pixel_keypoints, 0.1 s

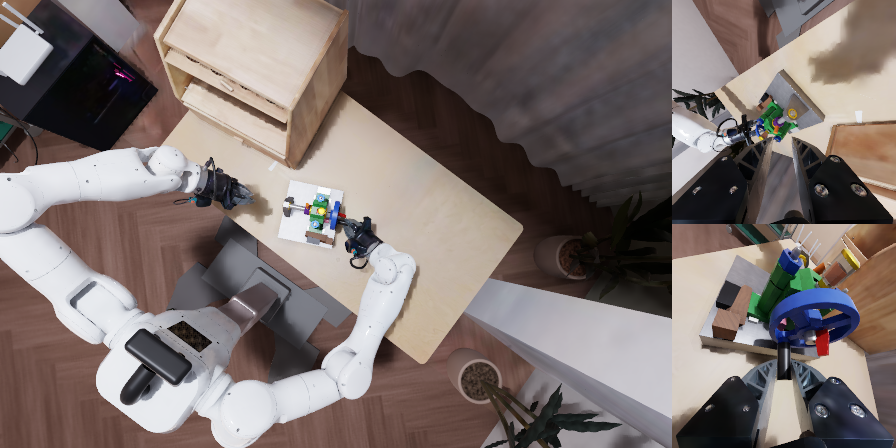R 40 0 1219, -55 -47 69, 17 -87 -46, 17. L -250 -84 1071, 66 20 73, -38 -75 55, 21. Camera 1280, 0 -5 -100

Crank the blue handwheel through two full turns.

R533536484510512482511504488 L379440500414449502417467498
